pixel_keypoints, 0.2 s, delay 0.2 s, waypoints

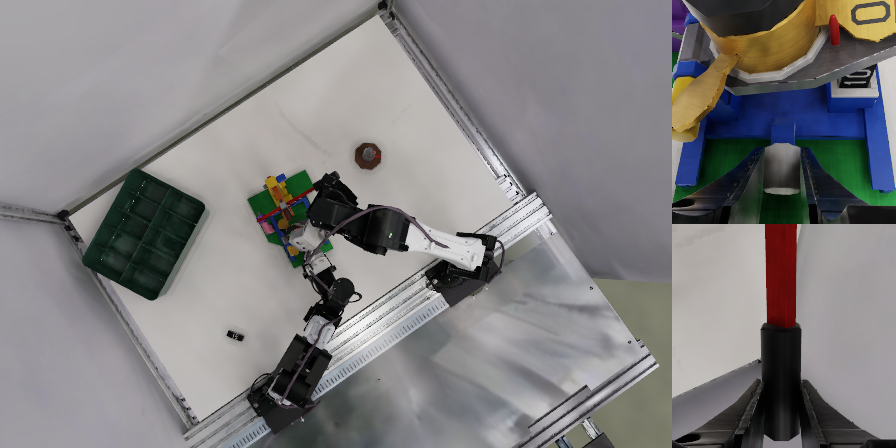R -17 -91 1079, -48 -39 79, -57 -54 -62, 20. L -76 72 1383, -46 -83 33, 88 -47 4, 18. Camera 1425, 0 -8 -100

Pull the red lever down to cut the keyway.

R519467499495443494490434506 L488576493473518493466524494
